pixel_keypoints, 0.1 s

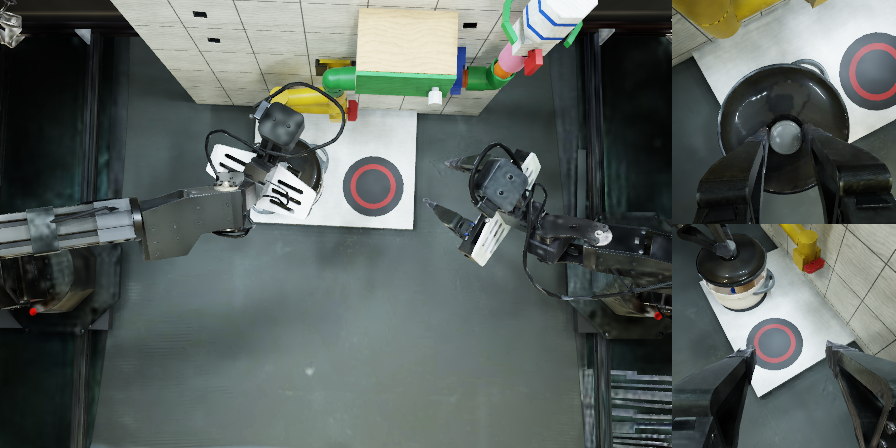R 145 -54 765, -70 -38 60, 52 -85 7, 52. L -82 -81 842, 22 -30 93, 89 44 -7, 26. Camera 949, -1 -9 -100

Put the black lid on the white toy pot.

R679492518590480522617412522 L422452511461433510438416509
